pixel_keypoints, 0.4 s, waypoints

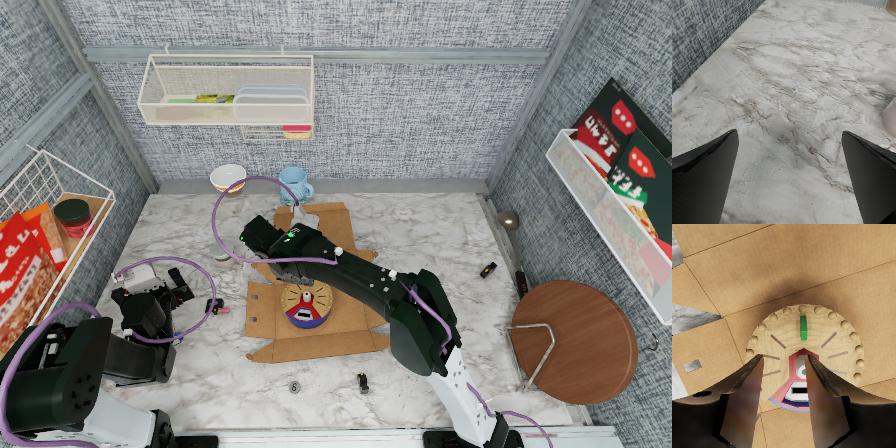R -86 122 798, 9 7 99, 98 16 -10, 35. L -432 146 807, -43 -59 68, 90 -35 26, 85. Camera 806, 1 -65 -76

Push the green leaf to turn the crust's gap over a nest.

R454575516455569515479576510 L329646500348576500304601500
